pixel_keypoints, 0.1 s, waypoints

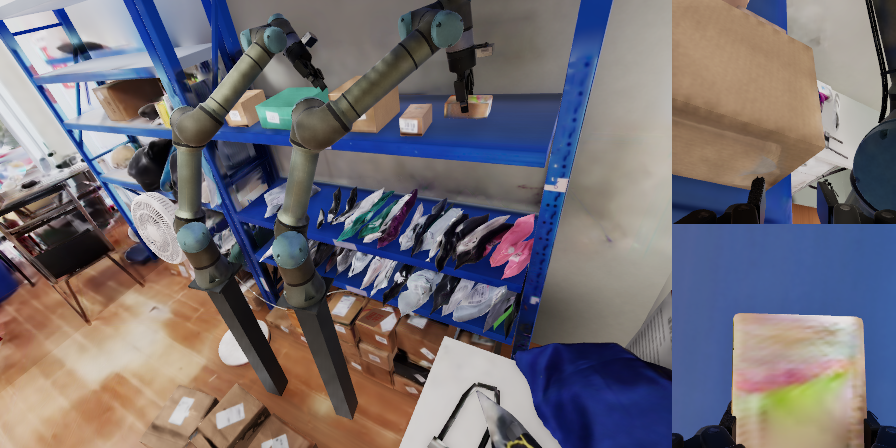R 408 -365 1069, 31 80 50, -45 59 -67, 72. L -59 -488 1214, 52 83 -23, -55 11 -83, 37. Camera 470, -19 -79 -59

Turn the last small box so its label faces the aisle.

R624265498632320483626330511 L467257500480291504487295497
